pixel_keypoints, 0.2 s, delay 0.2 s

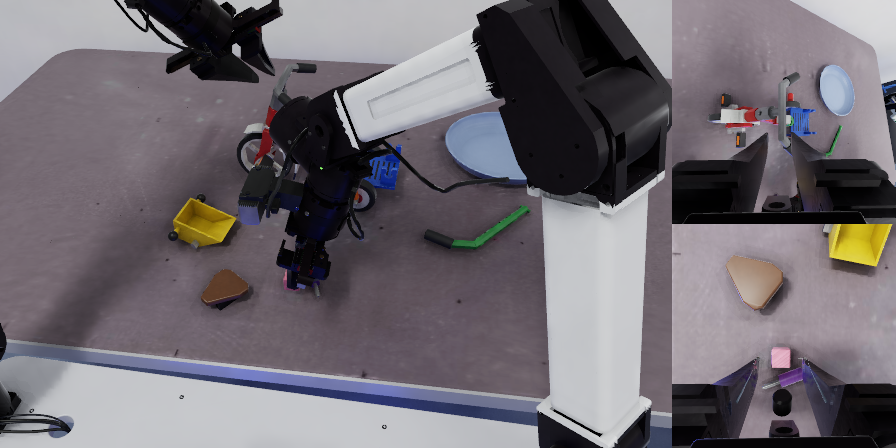R -48 58 721, -31 68 66, 13 -66 74, 43. L -98 -196 745, 52 30 80, 85 -25 -46, 24. Camera 550, -1 -75 -66

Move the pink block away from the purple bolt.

R486480515453608512462550516 L360195500440264499411285501
